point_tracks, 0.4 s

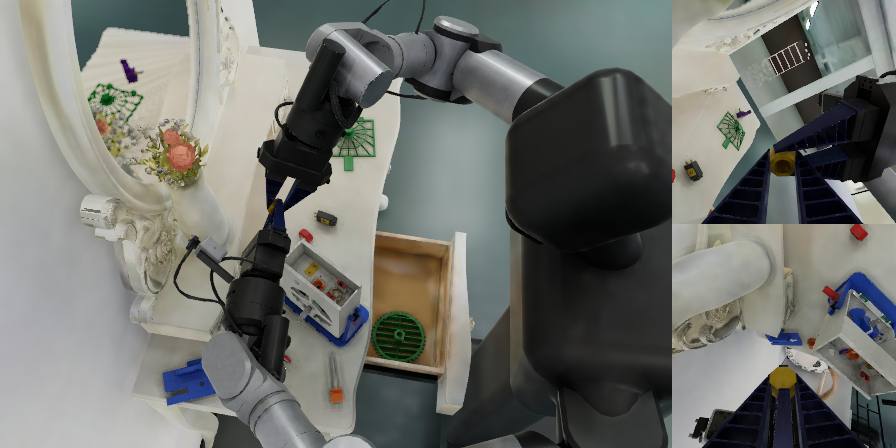R -103 -32 947, -43 64 63, 90 27 35, 23. L -105 -30 946, 7 -86 51, 44 -44 -79, 24. Camera 1124, 0 -49 -87
0: (304.1, 155.5, 0.871)
1: (264.6, 201.9, 0.939)
2: (288.2, 208.9, 0.954)
10: (266.1, 269.3, 0.884)
11: (279.9, 200.9, 0.929)
12: (270.9, 212.6, 0.963)

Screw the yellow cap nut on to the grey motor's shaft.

0: (306.6, 151.6, 0.866)
1: (263.4, 197.6, 0.933)
2: (294.0, 206.9, 0.952)
10: (277.0, 281.9, 0.873)
11: (290.7, 215.7, 0.927)
12: (287.1, 221.0, 0.943)
